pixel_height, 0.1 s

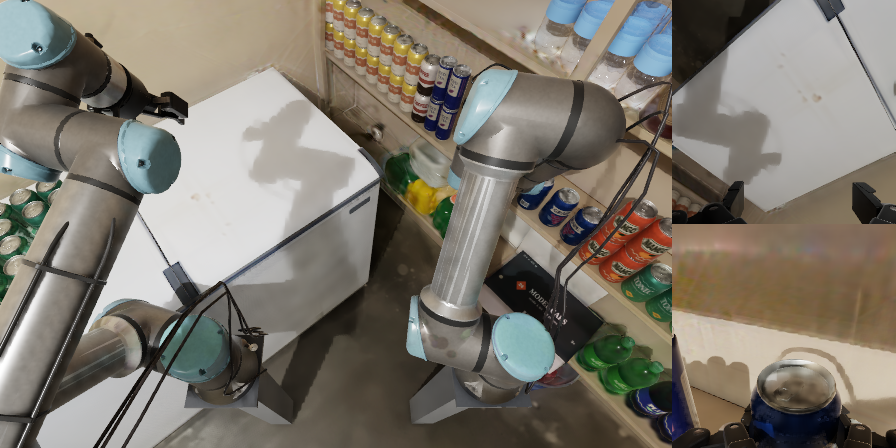R 438 781 887, 44 42 79, 88 0 -48, 61. L -349 507 550, -2 87 50, -100 -1 -1, 87. Camera 977, -2 85 52, 100 2 0

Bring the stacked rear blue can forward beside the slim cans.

R487110173500500500459 L159120470500500500501
